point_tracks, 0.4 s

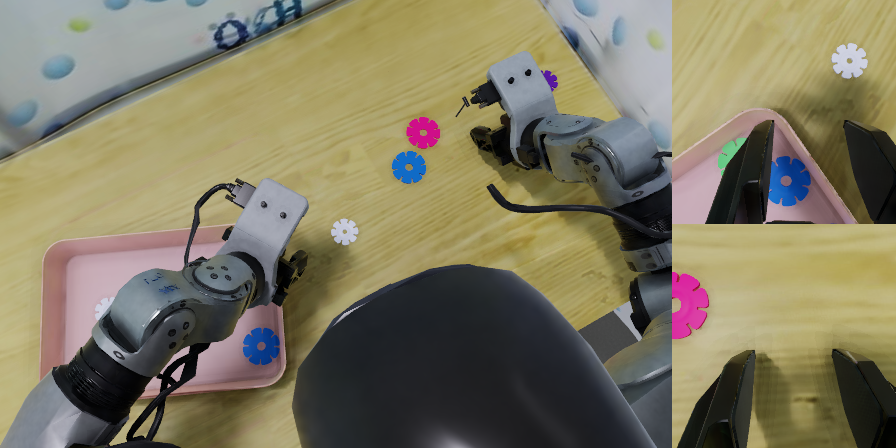R 190 -116 753, -24 -27 93, 91 -40 12, 41. L -57 25 670, 29 -23 93, 86 48 -15, 41. Camera 713, 0 -28 -96
0: (549.3, 143.0, 0.642)
1: (471.4, 137.5, 0.750)
2: (515.6, 118.1, 0.757)
10: (233.5, 282.5, 0.559)
11: (307.3, 261.0, 0.665)
12: (259.2, 233.2, 0.675)

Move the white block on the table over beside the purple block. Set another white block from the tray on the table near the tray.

0: (534.2, 155.7, 0.636)
1: (452.6, 151.1, 0.740)
2: (494.5, 127.5, 0.750)
10: (207.1, 290.5, 0.555)
11: (284.4, 266.8, 0.663)
12: (235.7, 238.9, 0.671)
